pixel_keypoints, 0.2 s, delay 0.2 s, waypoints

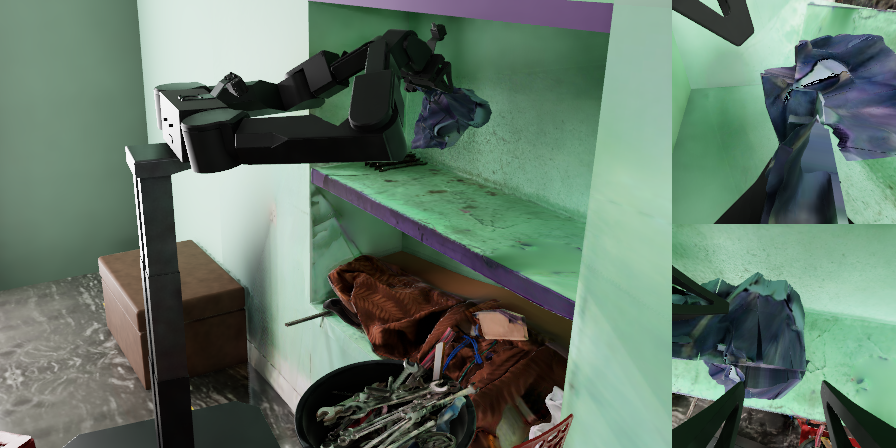R 242 -320 1725, 60 44 67, 64 25 -73, 60. L 267 -339 1839, 63 57 -52, -26 79 55, 12. Camera 626, 0 -94 -34

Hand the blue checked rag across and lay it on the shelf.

R571284494584318497613317501 L562263522597302534600292539
